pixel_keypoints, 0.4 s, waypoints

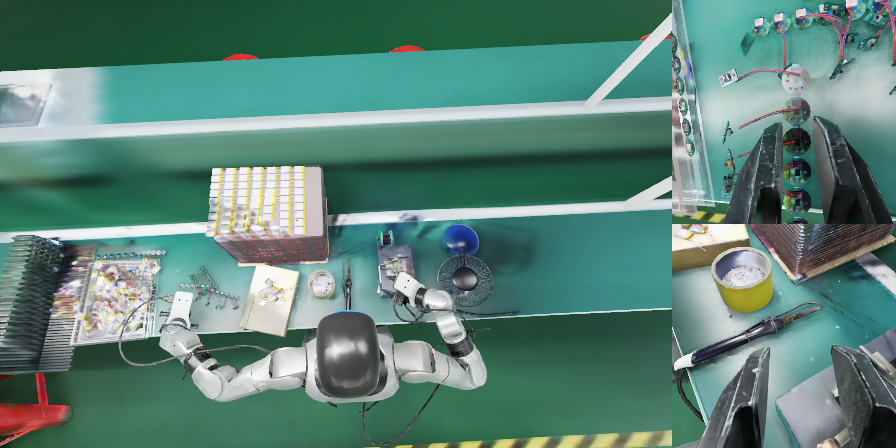R 145 174 948, -73 -18 66, 47 -83 30, 33. L -480 272 1032, -27 -16 95, 94 19 30, 14. Camera 1101, -2 -37 -93

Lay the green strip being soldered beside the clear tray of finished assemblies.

R579603506540599506544578505 L337655505348629502339628503
